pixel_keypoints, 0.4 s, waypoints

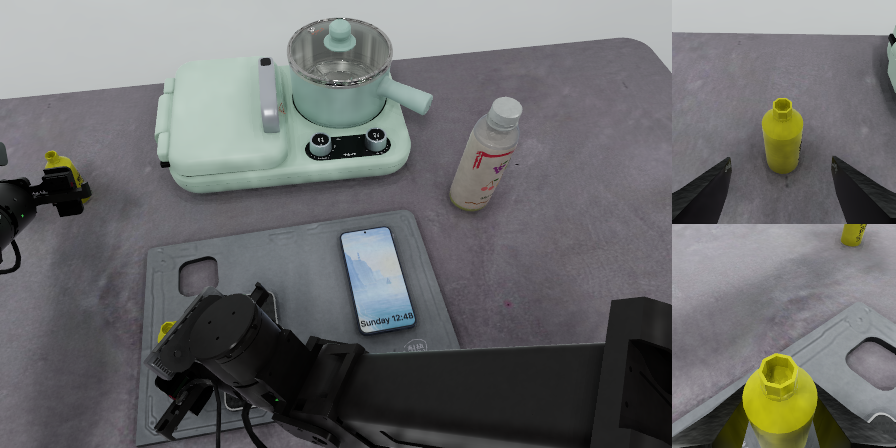R -178 132 551, -75 -4 66, 49 -71 50, 36. L -391 -53 645, -16 -39 90, 98 -16 11, 61. Camera 607, 0 -57 -82

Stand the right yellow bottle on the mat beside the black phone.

R410720524341691540352669507 L162492500239433500171446500
